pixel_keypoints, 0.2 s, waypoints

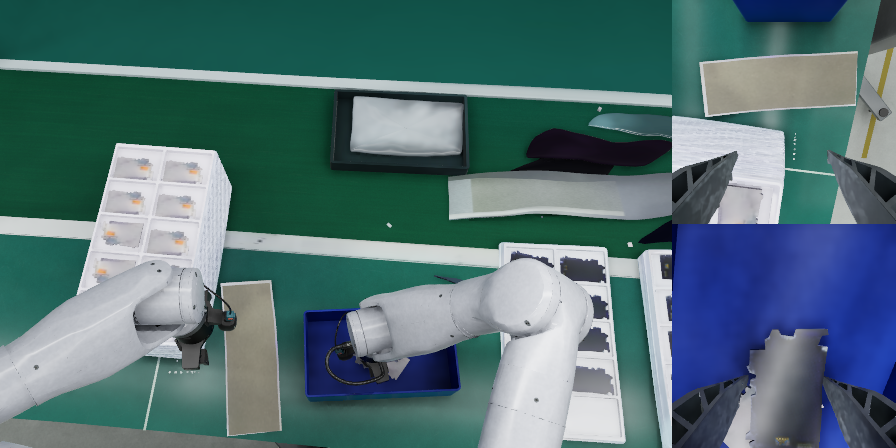R 74 270 1248, 1 36 93, -25 -90 35, 54. L -234 197 1049, 1 38 93, 4 93 -38, 67. Camera 1277, -1 -38 -93

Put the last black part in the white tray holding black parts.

R538679494540717496531671494 L351643501366707500368628502
